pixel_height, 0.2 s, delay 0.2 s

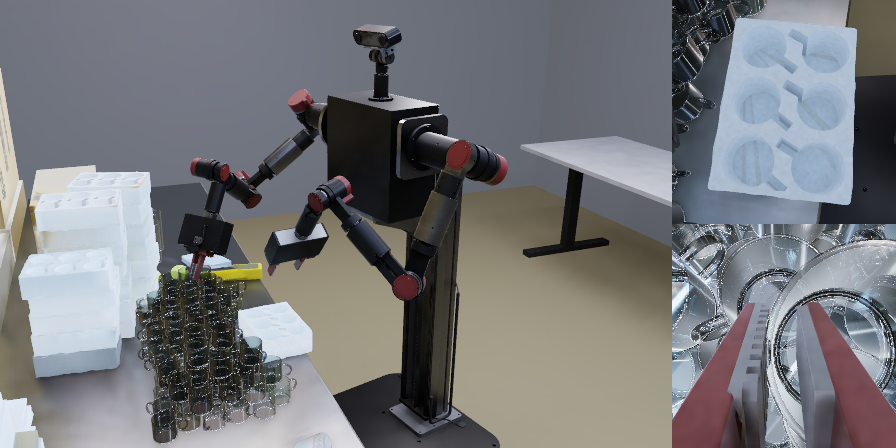R -388 765 1696, -24 87 -43, -87 0 49, 8. L -135 715 1628, -32 79 52, 86 2 51, 70. Base. Camera 964, 0 34 94, 100 0 0

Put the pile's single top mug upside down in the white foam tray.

R195274201500500500494 L283267250503498499500
